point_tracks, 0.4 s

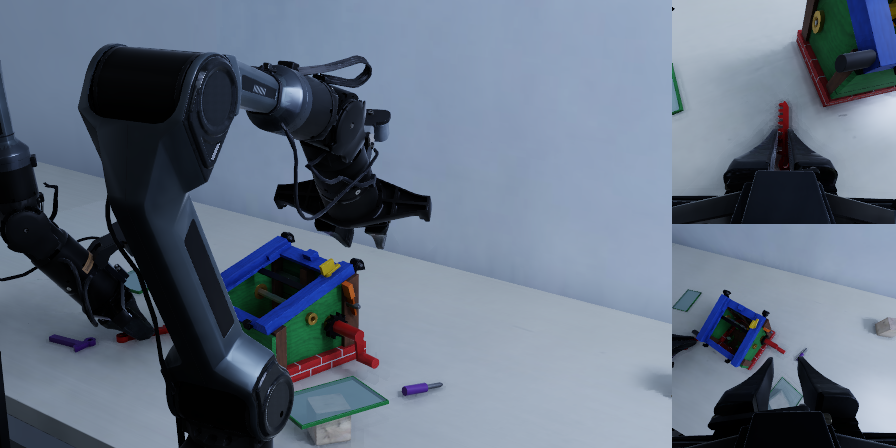R 31 12 1169, 20 51 83, 95 9 -28, 33. L -259 137 1418, 58 64 51, 45 28 -85, 14. Camera 577, 0 -95 -31
0: (343.2, 173.9, 1.069)
1: (341.4, 232.4, 1.177)
2: (387.7, 236.8, 1.162)
10: (77.9, 271.6, 1.357)
11: (145.1, 331.8, 1.403)
12: (137.5, 322.5, 1.433)

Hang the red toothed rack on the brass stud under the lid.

0: (344.0, 174.1, 1.070)
1: (338.8, 233.2, 1.178)
2: (395.2, 235.9, 1.161)
10: (77.0, 269.5, 1.355)
11: (142.6, 327.7, 1.409)
12: (138.1, 322.4, 1.425)
